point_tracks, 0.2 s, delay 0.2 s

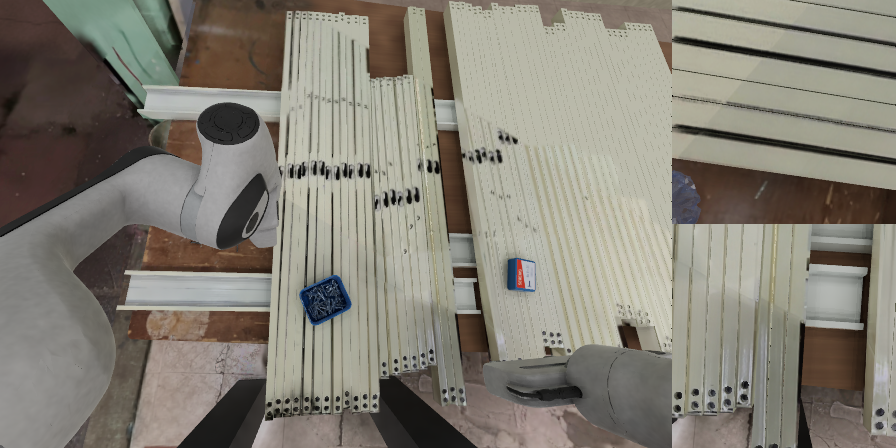R 294 218 420, -11 29 95, 99 -2 12, 78. L -150 -39 588, -9 29 95, 16 95 -27, 36. Camera 741, 9 -28 -96
0: (609.8, 387.5, 0.306)
1: (497.6, 368.1, 0.414)
2: (555.4, 362.7, 0.426)
10: (255.7, 182.0, 0.474)
11: (267.4, 218.3, 0.580)
12: (265.1, 194.2, 0.595)

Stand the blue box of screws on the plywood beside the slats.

10: (262.9, 215.4, 0.434)
11: (275.9, 248.3, 0.541)
12: (269.6, 219.5, 0.556)
